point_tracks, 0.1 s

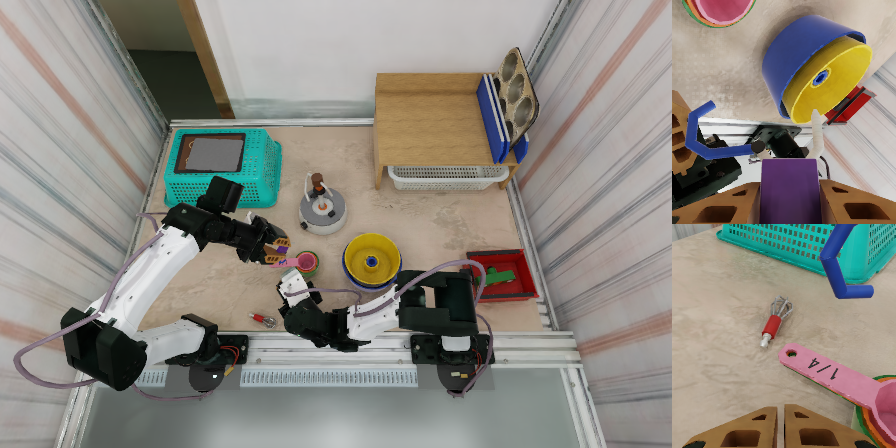R -127 147 914, -56 -52 65, 81 -53 27, 0. L -120 57 839, 75 31 58, 49 -85 -19, 21. Camera 960, -1 -48 -88
0: (309.4, 315.6, 0.835)
1: (281.5, 285.2, 0.911)
2: (288.3, 280.6, 0.916)
10: (235.7, 233.8, 0.769)
11: (287.7, 241.5, 0.835)
12: (279.3, 256.5, 0.843)

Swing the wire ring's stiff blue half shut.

0: (307.2, 318.0, 0.849)
1: (283.0, 286.8, 0.930)
2: (289.9, 282.8, 0.935)
10: (233.3, 236.3, 0.789)
11: (278.3, 249.7, 0.868)
12: (274.9, 257.5, 0.866)
